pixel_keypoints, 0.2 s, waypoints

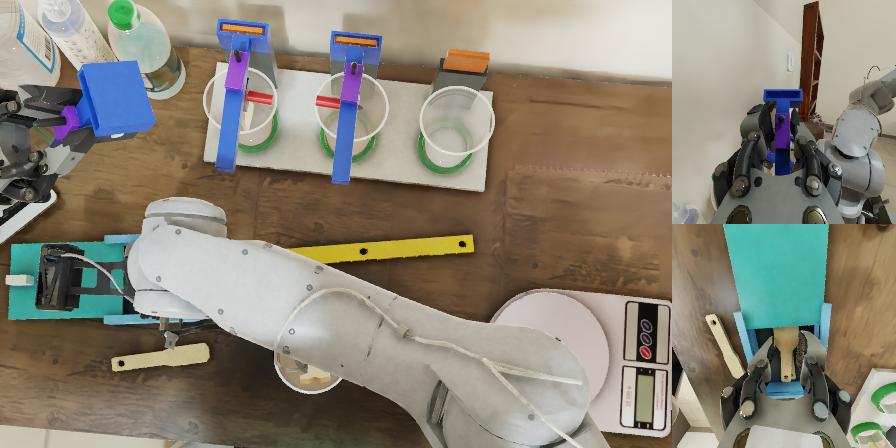R -220 62 990, -34 13 93, 4 -99 15, 30. L -201 -84 670, 88 -36 -32, 33 93 -15, 19. Camera 1007, 0 -16 -99

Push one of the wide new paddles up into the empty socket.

R328568500311608500314550499 L141427500251358502244323498
